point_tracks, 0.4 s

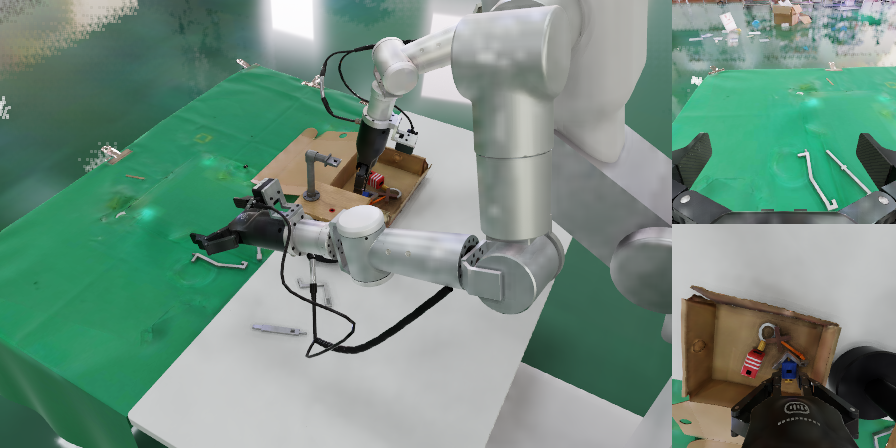R 59 -83 1559, -17 68 71, -31 65 -70, 29. L -252 -10 1201, -80 -12 59, 54 -56 62, 119. Camera 1033, 0 -73 -68
0: (368.4, 155.6, 1.473)
1: (361.6, 185.6, 1.576)
2: (356.1, 197.4, 1.542)
10: (252.0, 226.4, 1.130)
11: (231.1, 199.9, 1.244)
12: (183.5, 239.2, 1.157)

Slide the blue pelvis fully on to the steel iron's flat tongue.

0: (360.9, 149.6, 1.476)
1: (353.8, 181.4, 1.574)
2: (349.7, 189.9, 1.549)
